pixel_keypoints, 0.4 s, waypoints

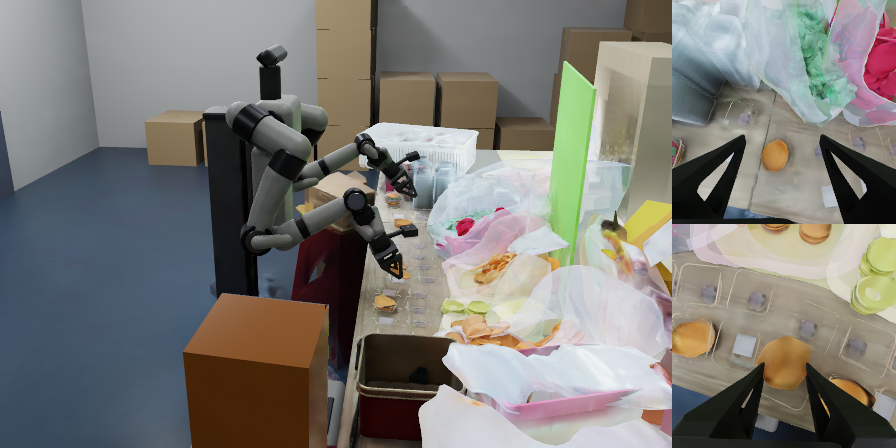R 172 135 1871, 48 79 39, 18 34 -92, 50. L 270 -119 2343, 70 65 29, 7 35 -94, 89. Base. Camera 833, 0 -94 -34

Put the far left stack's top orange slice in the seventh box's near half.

R537525498553568496558581500 L553417500578457500573444500
